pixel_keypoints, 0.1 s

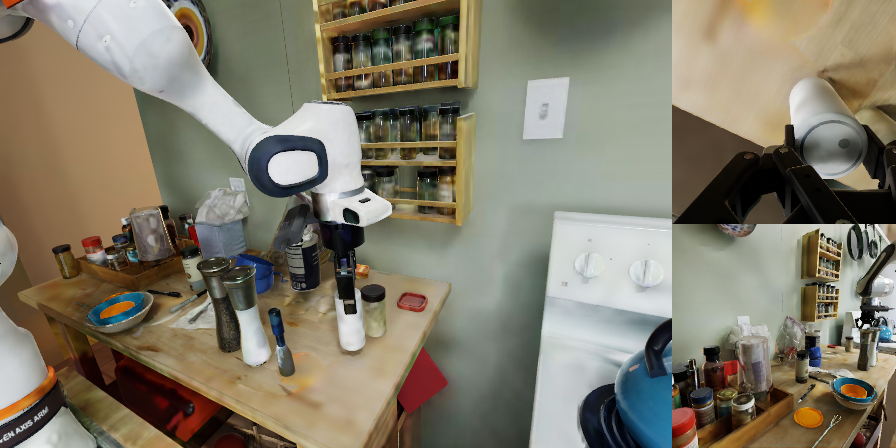R 25 138 637, 10 94 34, 5 -34 94, 48. Camera 467, -9 -94 -32

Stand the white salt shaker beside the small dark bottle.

R507519494512618521513605464
